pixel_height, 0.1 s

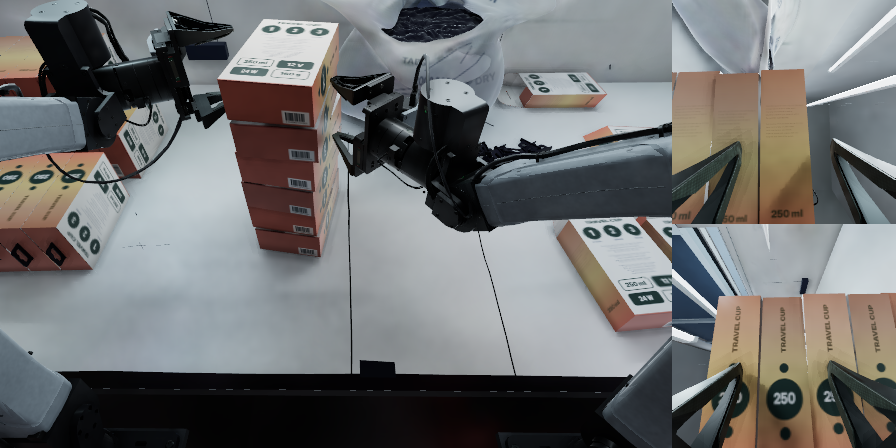R 4 301 491, -67 0 75, 0 100 0, 91. L -153 243 519, 91 0 42, 0 -100 0, 91. Camera 550, -1 75 66, 100 1 0

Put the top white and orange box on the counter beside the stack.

R340111249500500500494 L250067307500500500494
